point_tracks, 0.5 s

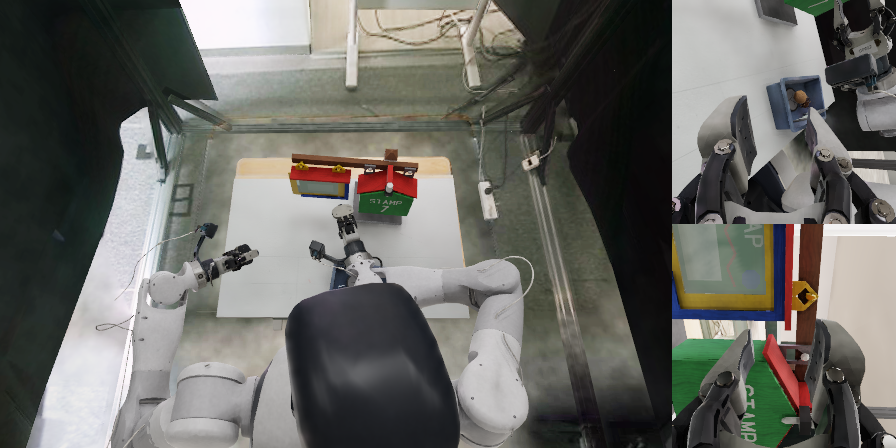R 14 -39 1119, -30 -87 39, -1 -40 -92, 40. L -233 81 1092, 80 -32 50, 52 -5 -85, 40. Camera 1239, -1 -39 -92
0: (354.1, 247.8, 1.072)
1: (340.8, 214.9, 1.146)
2: (340.8, 205.9, 1.092)
10: (211.9, 269.1, 1.032)
11: (256.6, 252.9, 1.067)
12: (249.5, 252.5, 1.118)

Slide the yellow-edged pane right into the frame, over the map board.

done
